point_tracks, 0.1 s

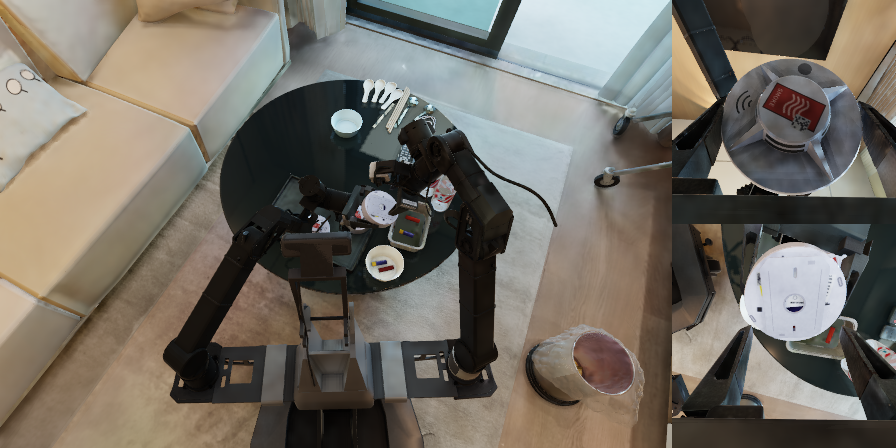R 139 -62 924, -35 36 86, 12 -90 43, 68. L 111 -34 985, 91 23 -34, 39 -76 52, 95. Camera 1129, 0 -47 -88
0: (420.1, 175.4, 0.821)
1: (392.2, 214.7, 0.905)
2: (394.3, 183.3, 0.943)
10: (336.6, 201.0, 1.026)
11: (385.8, 194.8, 1.015)
12: (371.4, 227.7, 0.956)

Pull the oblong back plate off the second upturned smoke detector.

0: (419.0, 175.9, 0.822)
1: (391.4, 215.5, 0.907)
2: (393.2, 183.6, 0.945)
10: (337.3, 201.0, 1.025)
11: (384.1, 200.6, 1.002)
12: (374.6, 221.8, 0.965)
